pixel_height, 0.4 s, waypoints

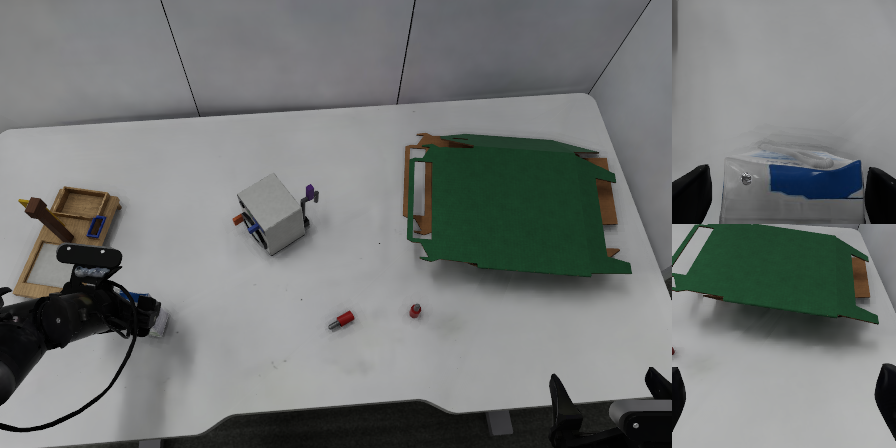R 300 612 107, 0 50 87, 100 -8 5, 100. L -313 753 249, 8 90 42, 98 0 -19, 81. Camera 845, 0 89 45, 100 0 0

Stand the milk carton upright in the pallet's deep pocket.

L128305087498500499501
